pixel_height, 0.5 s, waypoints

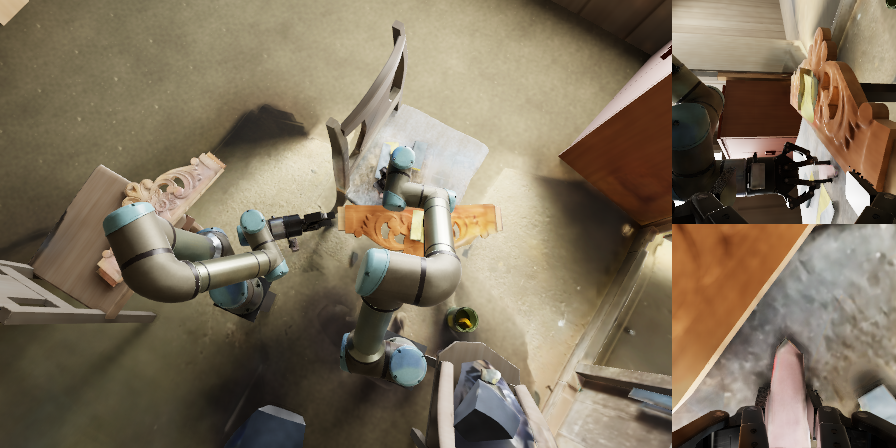R 208 1517 486, -1 100 -1, -59 0 81, 32. L -10 1391 340, 97 14 21, -13 99 -3, 87. Camera 1529, 0 97 22, 100 0 0

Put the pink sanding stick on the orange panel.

R393187043500500500468 L333219138500500500501
